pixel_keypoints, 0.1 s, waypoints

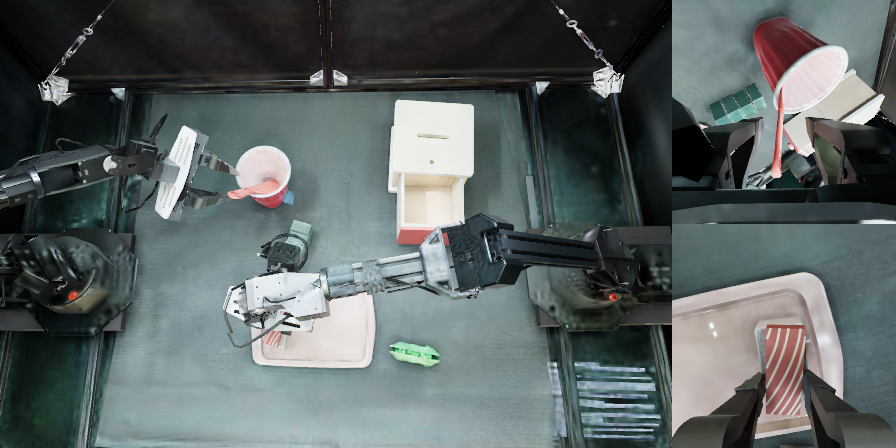R -107 176 989, 3 31 95, -97 -23 11, 26. L -185 -68 953, 66 9 74, 37 -91 -21, 37. Camera 1031, -1 -32 -95

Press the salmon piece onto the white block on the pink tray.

R430628490445647493433642490 L334426497400423497390462497
